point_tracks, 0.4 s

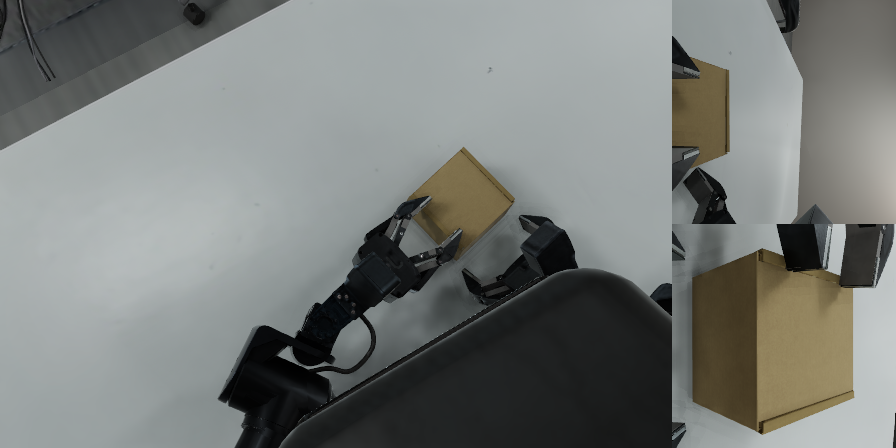R 221 29 867, -49 -44 75, 74 -67 10, 107. L 134 -4 786, 73 -63 27, 67 73 -11, 51. Camera 872, 0 -16 -99
0: (550.4, 286.2, 0.777)
1: (456.1, 273.1, 0.861)
2: (518.2, 215.0, 0.874)
10: (372.6, 280.3, 0.754)
11: (456.3, 240.8, 0.782)
12: (419.2, 201.2, 0.790)

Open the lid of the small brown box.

0: (548.1, 284.5, 0.779)
1: (453.9, 271.4, 0.862)
2: (515.8, 213.4, 0.875)
10: (372.4, 280.7, 0.756)
11: (455.3, 241.1, 0.785)
12: (419.1, 202.5, 0.793)
